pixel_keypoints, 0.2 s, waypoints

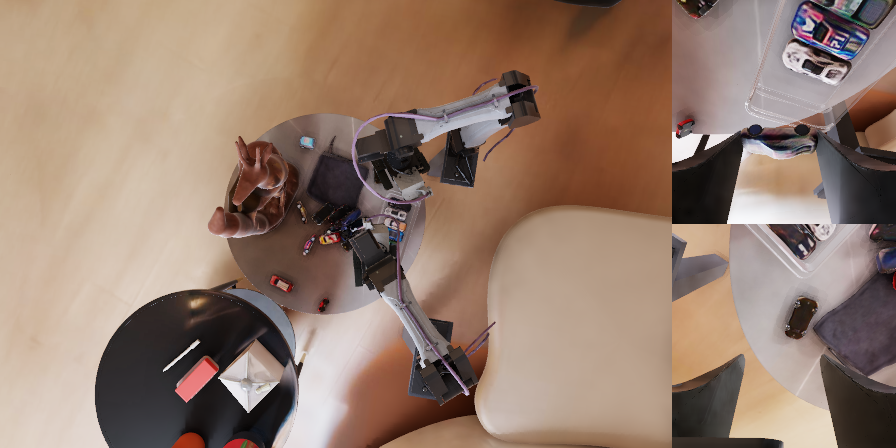R 153 -158 1158, 15 35 92, -91 41 -1, 70. L 103 144 1202, -2 0 100, 100 -7 2, 64. Camera 1290, -1 -4 -100

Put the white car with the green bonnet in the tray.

R556376500574400500541423500 L548588499550581498534578499
